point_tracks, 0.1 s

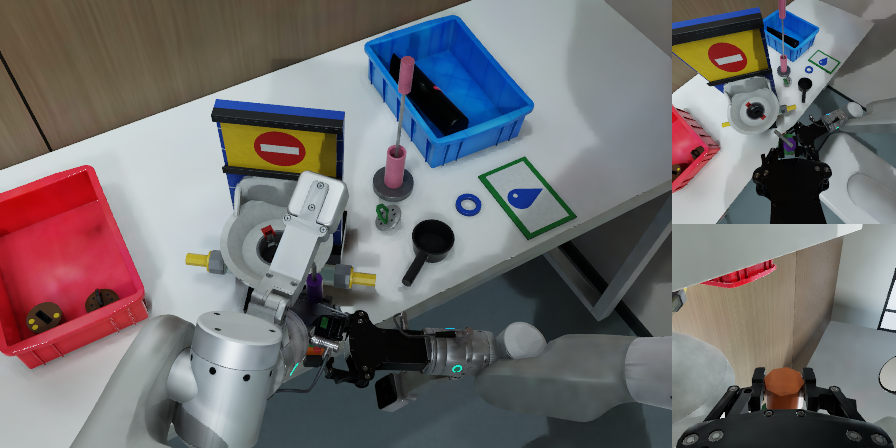R -22 145 808, -97 -8 -24, 7 83 -56, 30. L -23 83 721, 20 -10 97, 95 26 -17, 16. Camera 830, 0 -56 -83
0: (413.0, 350.4, 0.837)
1: (316.4, 327.4, 0.822)
2: (318.6, 366.2, 0.794)
10: (283.2, 332.4, 0.604)
11: (330.6, 308.1, 0.718)
12: (298.5, 298.5, 0.724)

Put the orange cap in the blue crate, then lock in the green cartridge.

0: (413.1, 349.5, 0.838)
1: (316.9, 331.6, 0.820)
2: (318.4, 359.1, 0.800)
10: (281.9, 325.4, 0.592)
11: (322.9, 298.7, 0.707)
12: (304.6, 293.2, 0.710)
